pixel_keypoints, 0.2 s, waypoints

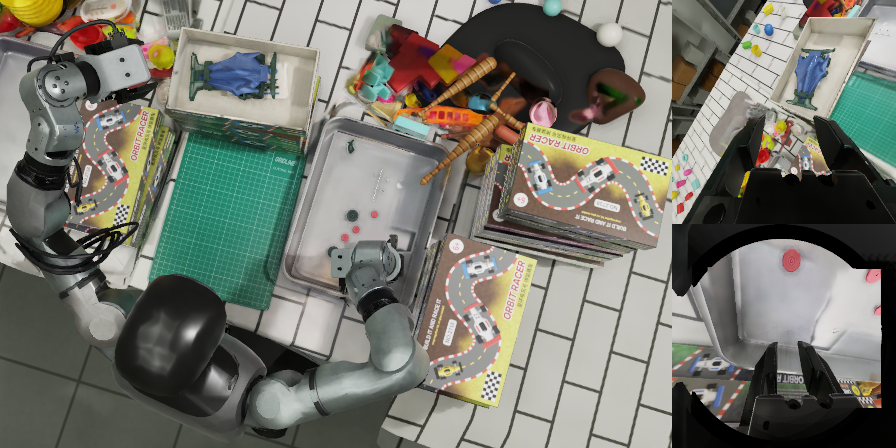R 99 79 1225, 25 15 96, 6 -99 14, 22. L -282 -234 1021, 52 -35 78, 27 93 25, 54. Camera 1256, 0 -14 -99

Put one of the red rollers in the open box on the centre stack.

R539557497543581500546551499 L245287500319303501301224499
